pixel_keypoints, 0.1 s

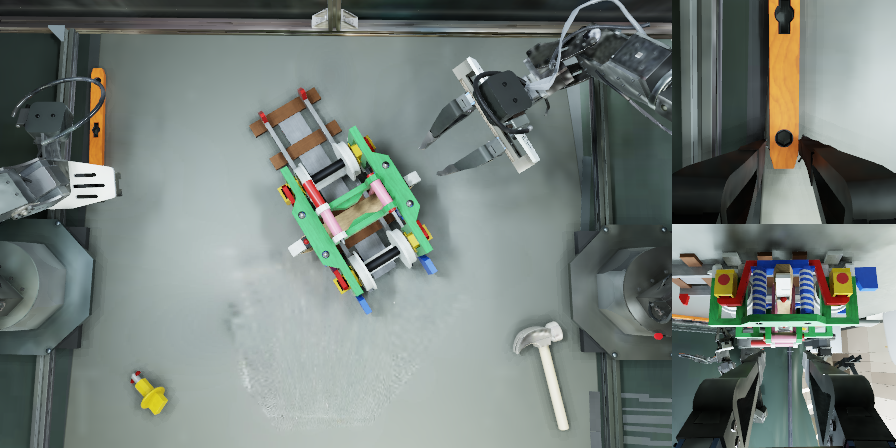R 131 -88 702, -75 50 44, 51 85 -11, 35. L -382 -60 840, -2 -14 99, 100 -4 1, 20. Camera 845, 1 -13 -99

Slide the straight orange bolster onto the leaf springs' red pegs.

R680319500587373501611429500 L218450475265439478252440478
